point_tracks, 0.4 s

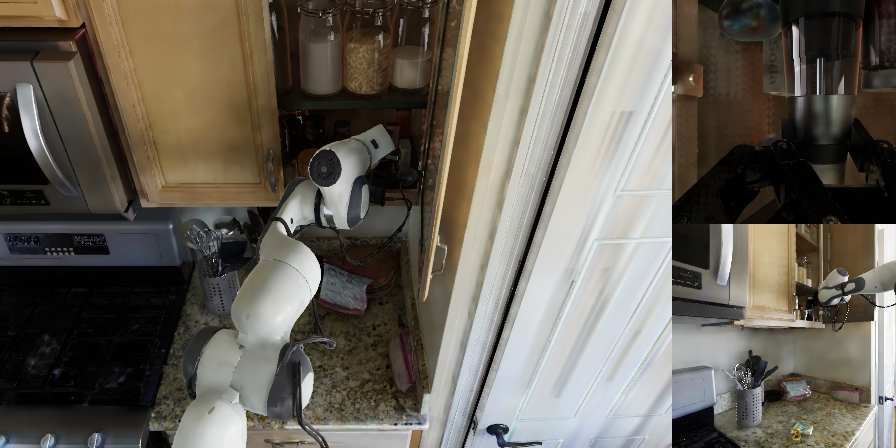R 120 -192 1260, 41 -25 88, -90 -29 34, 43. Camera 1290, 0 -77 -64
0: (366.9, 153.4, 1.155)
1: (395.9, 150.2, 1.250)
2: (372.5, 144.3, 1.271)

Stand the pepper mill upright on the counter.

0: (349.9, 164.5, 1.078)
1: (377.9, 166.2, 1.177)
2: (369.6, 163.2, 1.187)
